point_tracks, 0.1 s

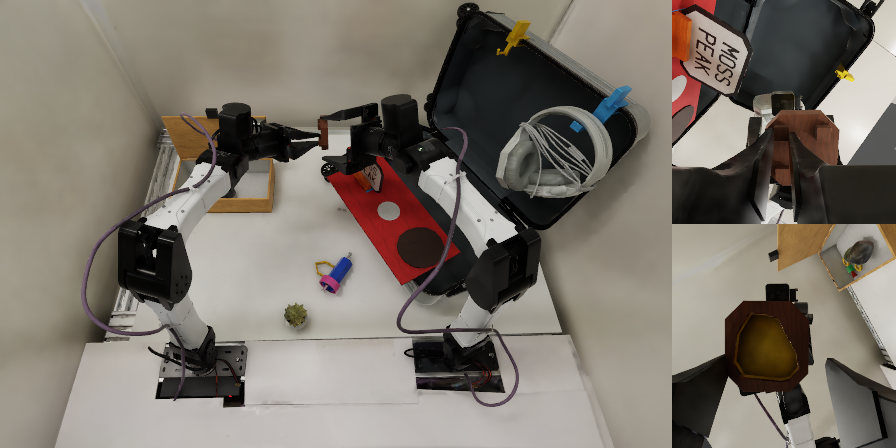R -16 -193 823, -71 -29 64, 4 89 45, 85. L -53 -199 857, 79 -30 53, -3 -88 -47, 13. Camera 950, 2 -52 -86
0: (369.8, 146.2, 0.745)
1: (327.4, 113.8, 0.799)
2: (330.0, 160.5, 0.846)
10: (267.5, 149.0, 0.794)
11: (312.9, 132.0, 0.849)
12: (313.7, 145.8, 0.865)

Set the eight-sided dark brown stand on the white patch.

0: (369.4, 143.8, 0.740)
1: (327.1, 109.2, 0.790)
2: (328.6, 156.9, 0.840)
10: (267.5, 149.1, 0.794)
11: (313.1, 134.7, 0.852)
12: (313.6, 143.2, 0.862)
